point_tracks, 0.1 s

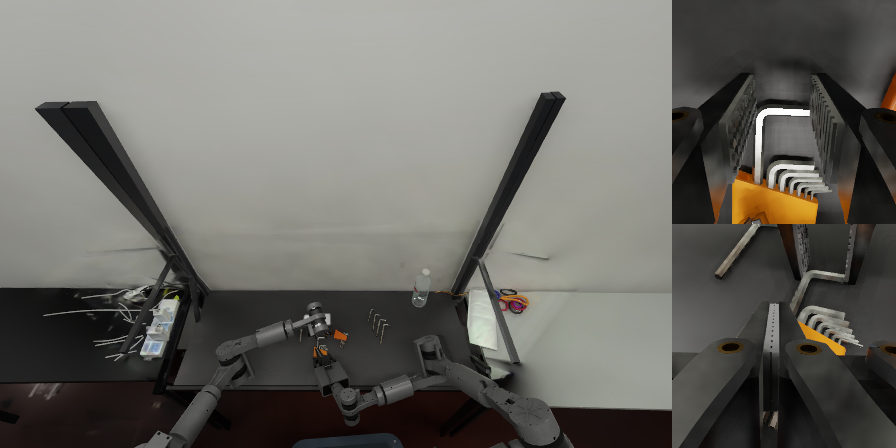R -71 502 1169, -36 -18 91, 93 -13 34, 0. L -62 454 1228, 2 57 82, 100 -6 2, 28. Camera 1213, -3 -70 -72
0: (328.2, 372.4, 1.060)
1: (315.4, 353.6, 1.166)
2: (320.3, 352.2, 1.173)
10: (318.8, 326.2, 1.130)
11: (326.7, 334.5, 1.229)
12: (315.0, 335.3, 1.228)

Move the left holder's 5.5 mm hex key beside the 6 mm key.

0: (328.5, 372.6, 1.060)
1: (316.0, 354.4, 1.167)
2: (320.8, 353.0, 1.174)
10: (319.5, 320.5, 1.145)
11: (326.6, 329.1, 1.244)
12: (316.5, 329.9, 1.243)
